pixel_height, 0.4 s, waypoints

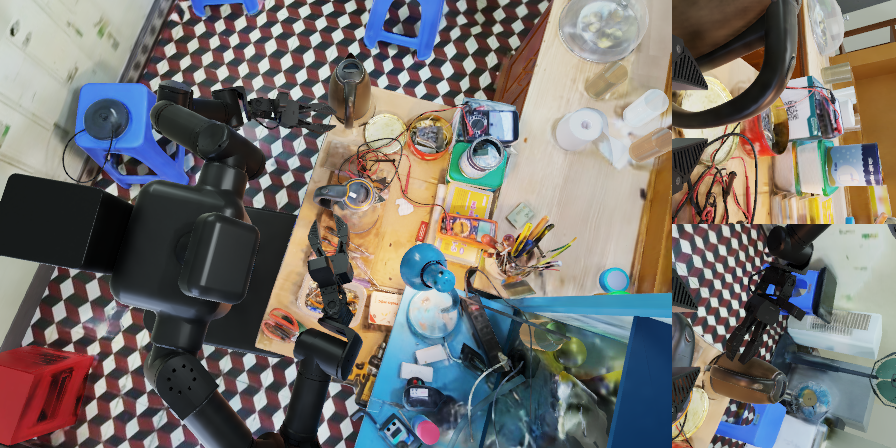R -35 1112 221, -15 44 89, 95 -18 25, 46. L -26 1360 616, 96 29 0, -4 16 -99, 39. Camera 1486, -1 98 19, 100 1 0

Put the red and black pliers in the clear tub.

R326221263474471475501 L332120126500499499501
